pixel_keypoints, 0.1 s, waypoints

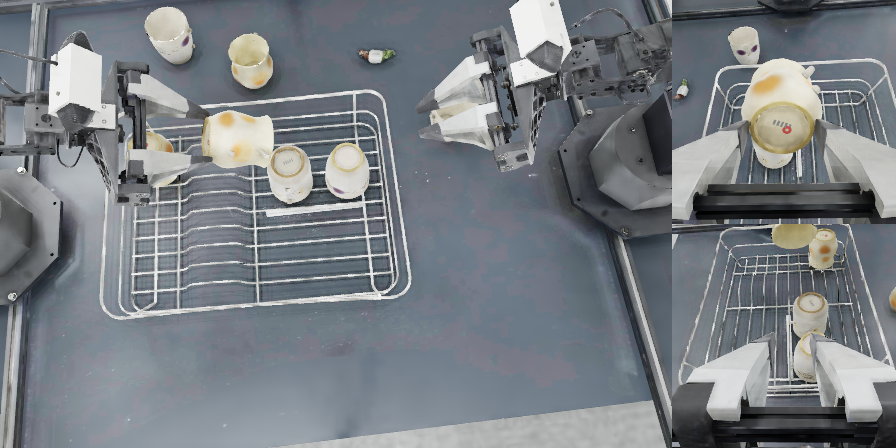R 103 -118 637, -91 21 37, -7 -93 35, 26. L -154 -96 639, 91 1 42, 11 96 -26, 50. Camera 794, -2 -33 -94

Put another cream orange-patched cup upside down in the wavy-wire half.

R715247466612338512609281514 L217351451333398504332362487
